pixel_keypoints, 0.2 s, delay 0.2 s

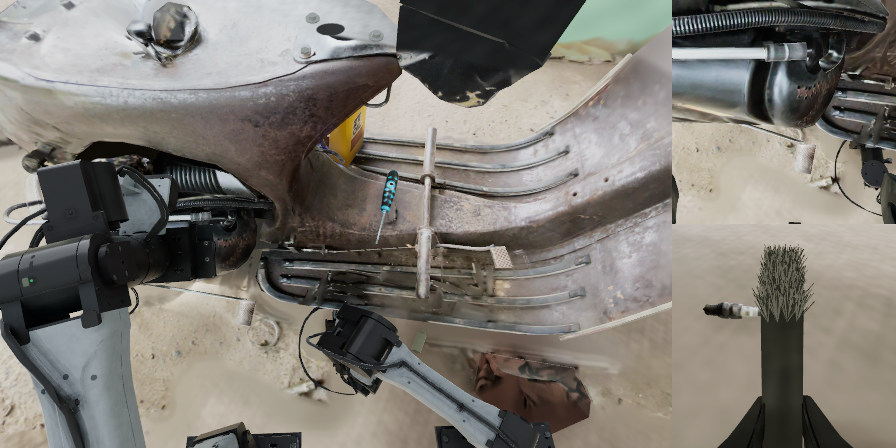R 23 206 1033, -2 -69 73, 100 -4 -1, 18. L -229 36 548, -3 -3 100, 100 -6 2, 98. Camera 1068, -1 -48 -88

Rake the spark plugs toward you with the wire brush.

R510677509505618509511617510 L299553500382534500299542500
